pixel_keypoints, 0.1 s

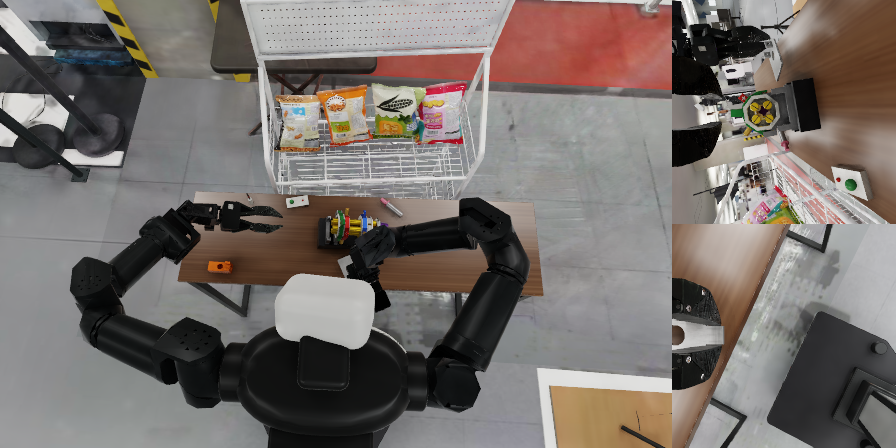R 76 184 1281, 0 36 93, -92 37 -14, 20. L -172 -8 1218, 93 9 35, 3 -99 16, 23. Camera 1327, -1 -35 -94

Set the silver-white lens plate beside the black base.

R515571505518584503511588505 L402490500443483501442509499
